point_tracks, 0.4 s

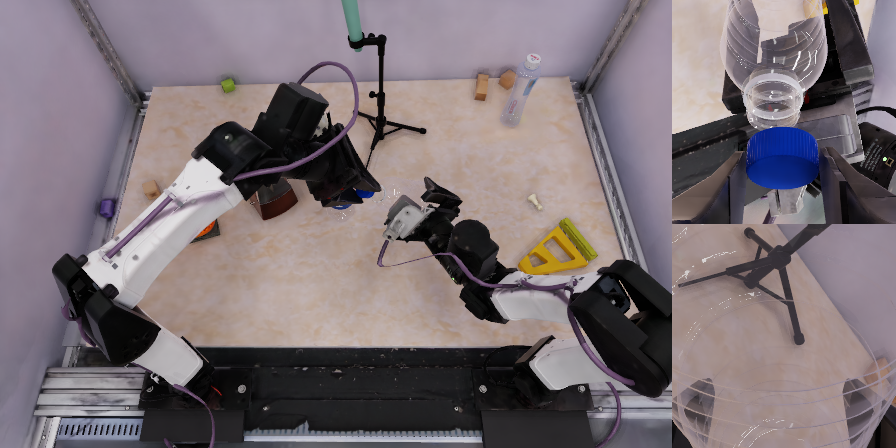R 151 -57 919, -47 -73 49, 57 -68 -46, 59. L 45 -57 774, 64 1 77, 69 -44 -57, 32. Camera 952, -4 -48 -87
0: (454.0, 241.5, 0.860)
1: (403.1, 208.5, 0.937)
2: (430.0, 178.9, 0.901)
10: (313.1, 181.9, 0.682)
11: (376.5, 179.8, 0.759)
12: (352.7, 195.7, 0.789)

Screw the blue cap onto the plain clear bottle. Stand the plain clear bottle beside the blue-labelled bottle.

0: (454.0, 241.5, 0.860)
1: (409.8, 201.1, 0.928)
2: (422.9, 186.7, 0.910)
10: (315.4, 184.9, 0.690)
11: (369.5, 188.4, 0.778)
12: (360.4, 194.5, 0.789)
